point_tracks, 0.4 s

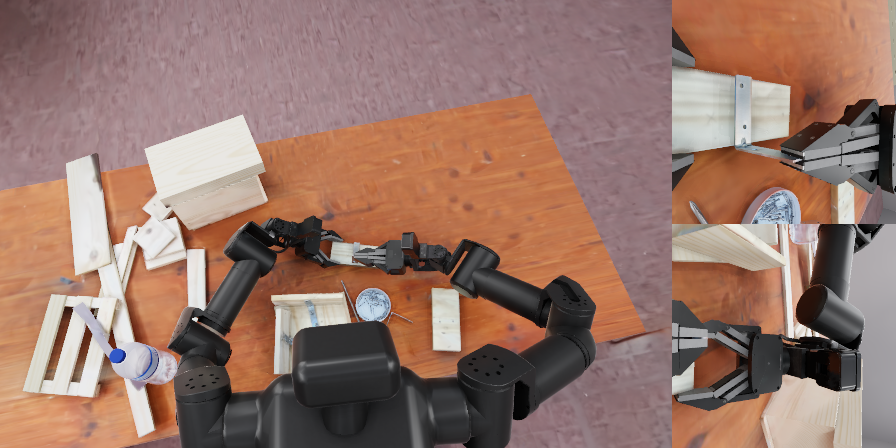R 66 89 1205, -95 1 30, 11 -92 39, 2. L 3 81 1286, 83 31 47, -12 91 -40, 64. Camera 1226, -2 -41 -91
0: (405.0, 257.7, 1.169)
1: (360.0, 261.0, 1.201)
2: (360.8, 253.4, 1.209)
10: (301.1, 239.9, 1.230)
11: (335.4, 266.1, 1.269)
12: (338.9, 238.7, 1.303)

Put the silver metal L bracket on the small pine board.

0: (405.1, 259.0, 1.172)
1: (360.2, 261.5, 1.204)
2: (360.9, 254.5, 1.212)
10: (301.1, 239.9, 1.230)
11: (336.3, 259.3, 1.277)
12: (338.1, 245.2, 1.294)
